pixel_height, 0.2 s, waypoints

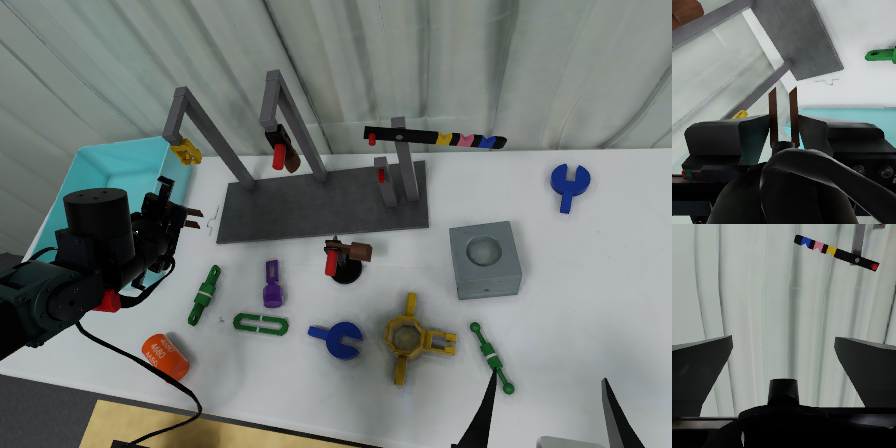R 75 441 69, 17 6 98, -98 0 17, 85. L -378 495 344, -4 64 76, -58 61 -54, 29. Camera 705, -22 84 50, 97 26 0

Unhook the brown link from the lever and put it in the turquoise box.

R548389264 L166217190493489481471
